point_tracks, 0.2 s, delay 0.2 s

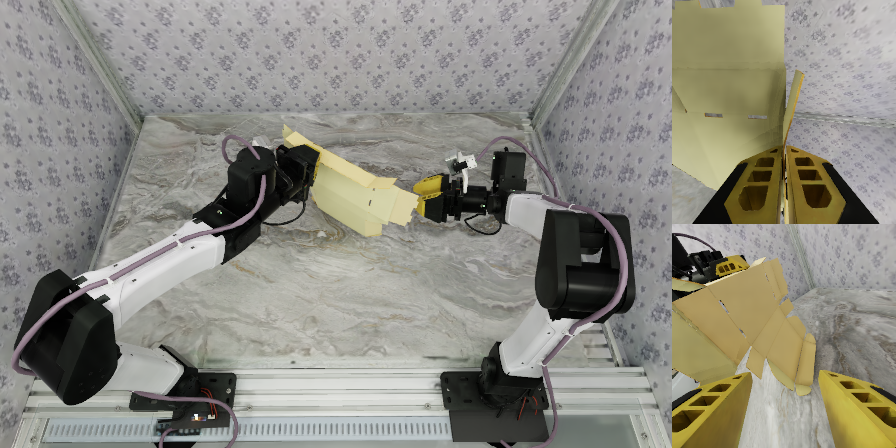R 174 -60 840, -97 -9 23, 24 -51 83, 60. L -39 -130 760, 54 -58 61, 14 -65 -74, 1. Camera 855, -1 -50 -86
0: (477.9, 199.9, 0.812)
1: (416.8, 204.3, 0.807)
2: (419.5, 187.3, 0.872)
10: (276.1, 189.0, 0.687)
11: (316.4, 151.6, 0.752)
12: (315.2, 160.3, 0.768)

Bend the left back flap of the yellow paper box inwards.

0: (482.5, 197.1, 0.812)
1: (421.1, 205.4, 0.811)
2: (424.2, 178.0, 0.860)
10: (292.2, 191.5, 0.662)
11: (307.0, 138.7, 0.724)
12: (307.3, 146.8, 0.740)
